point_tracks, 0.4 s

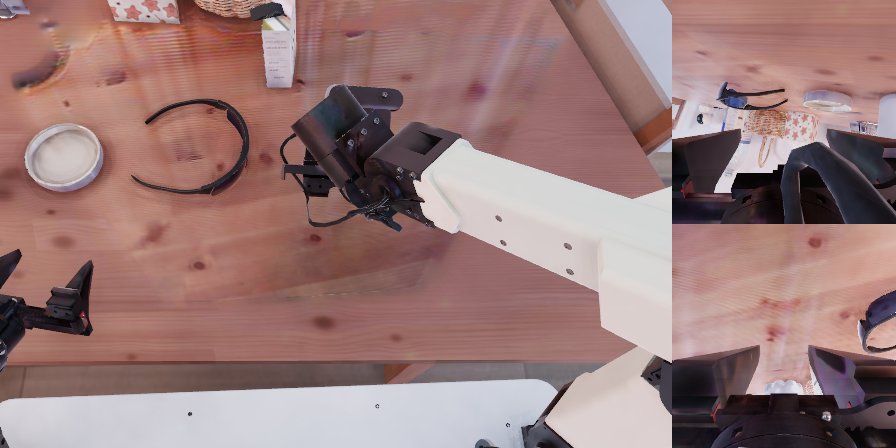R 20 -66 691, -9 -16 98, -99 -5 -10, 48. L -319 46 635, 20 -60 78, -98 -12 15, 88. Camera 725, 8 -39 -92
0: (365.9, 177.4, 0.573)
1: (379.7, 171.1, 0.695)
2: (324.5, 167.9, 0.688)
10: (-24.1, 347.9, 0.542)
11: (7.0, 259.0, 0.644)
12: (94.3, 272.1, 0.627)

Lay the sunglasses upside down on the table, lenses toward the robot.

0: (319.9, 147.0, 0.589)
1: (341.5, 162.0, 0.711)
2: (287.4, 157.4, 0.706)
10: (-24.1, 347.9, 0.542)
11: (7.0, 258.9, 0.644)
12: (94.3, 272.1, 0.627)
